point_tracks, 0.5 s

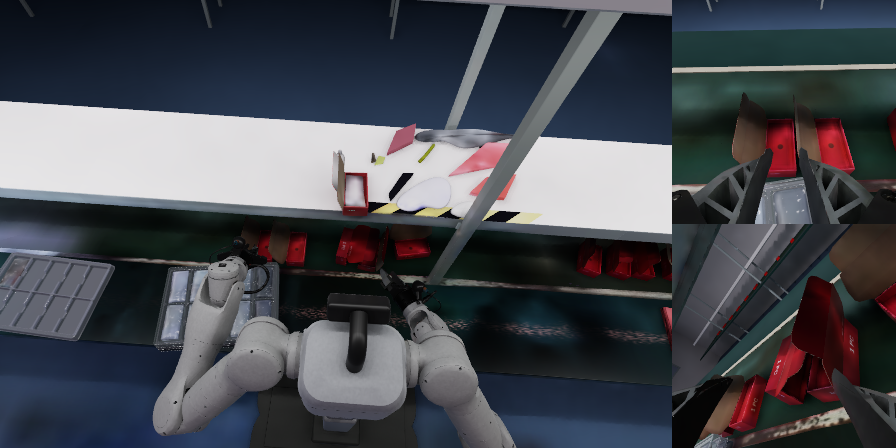R 183 171 1275, -42 -63 65, 62 32 72, 82. L -281 73 1174, 4 -31 95, 100 8 -2, 25. Camera 1321, 2 -54 -84
0: (405.7, 297.7, 1.197)
1: (379.7, 268.6, 1.238)
2: (394.4, 275.1, 1.312)
10: (239.6, 261.3, 1.060)
11: (257.3, 246.9, 1.173)
12: (243.6, 245.8, 1.174)

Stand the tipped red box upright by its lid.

0: (380.6, 289.3, 1.267)
1: (359.3, 260.1, 1.310)
2: (367.2, 273.2, 1.385)
10: (239.5, 261.3, 1.060)
11: (257.3, 246.9, 1.174)
12: (243.4, 245.7, 1.174)
